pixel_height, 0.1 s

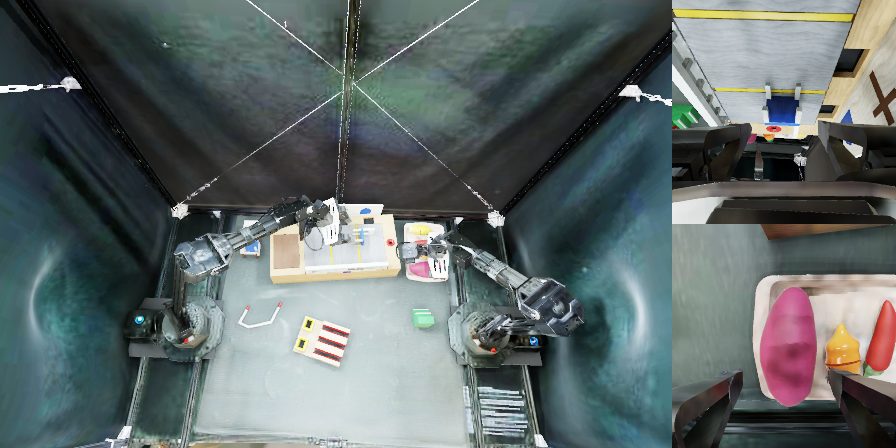R 352 1167 401, 1 100 0, 4 0 100, 65. L 77 1087 490, 58 81 3, -9 3 100, 62. Camera 1249, 2 90 43, 100 -3 0

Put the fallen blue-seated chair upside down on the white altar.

R432266082500500500501 L354231168502500497501
